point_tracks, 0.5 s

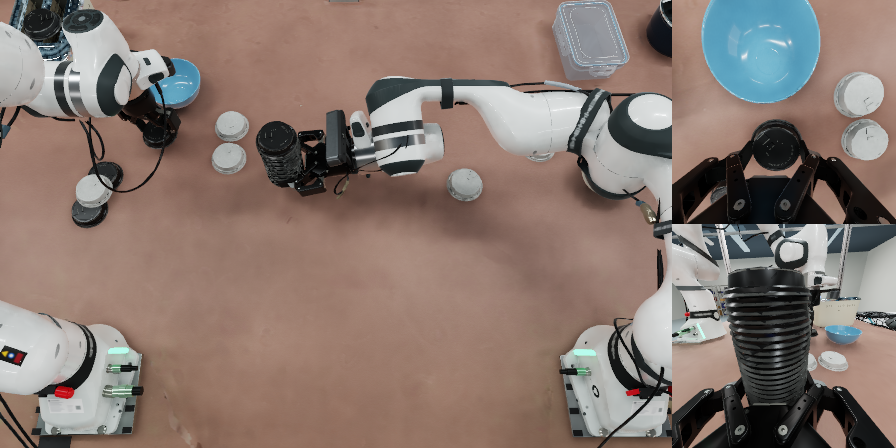R -124 -127 1074, -96 11 25, -1 -93 37, 84. L -422 -221 1153, 3 35 93, 97 22 -12, 74. Camera 1034, -1 -36 -93
0: (332.2, 159.2, 1.044)
1: (279.5, 188.1, 1.054)
2: (281.1, 146.4, 1.093)
10: (137.7, 101.5, 1.041)
11: (177.0, 135.3, 1.147)
12: (140.4, 127.4, 1.158)

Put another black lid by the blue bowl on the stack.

0: (332.2, 159.1, 1.044)
1: (279.5, 185.7, 1.056)
2: (280.9, 148.5, 1.091)
10: (158.9, 84.2, 0.924)
11: (190.8, 122.2, 1.033)
12: (166.9, 117.4, 1.038)
